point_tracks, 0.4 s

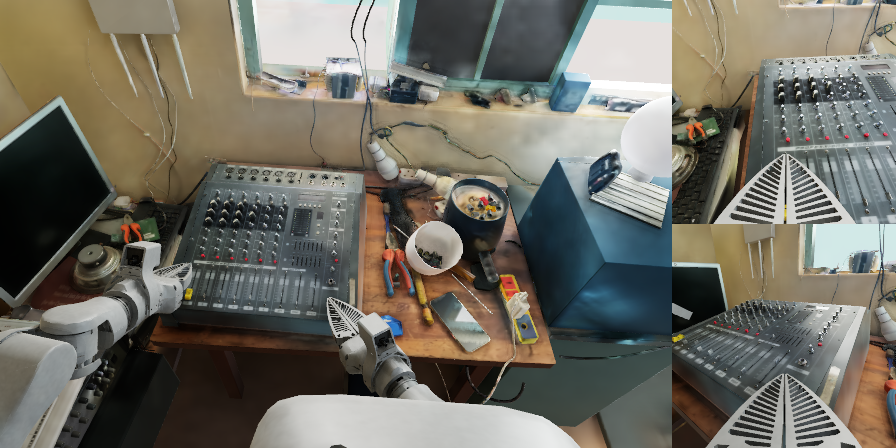R -8 169 880, -48 -43 76, 87 -35 35, 0. L -315 94 881, 10 -17 98, 99 14 -8, 0. Camera 888, 3 -66 -75
0: (362.1, 341.5, 0.788)
1: (327.9, 306.5, 0.876)
2: (336.2, 302.6, 0.883)
10: (156.8, 286.9, 0.764)
11: (191.2, 269.5, 0.881)
12: (182.1, 268.1, 0.882)

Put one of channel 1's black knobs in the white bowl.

0: (362.1, 342.4, 0.789)
1: (327.9, 307.8, 0.878)
2: (336.2, 303.8, 0.885)
10: (156.2, 281.5, 0.760)
11: (190.7, 264.8, 0.876)
12: (181.6, 263.4, 0.878)
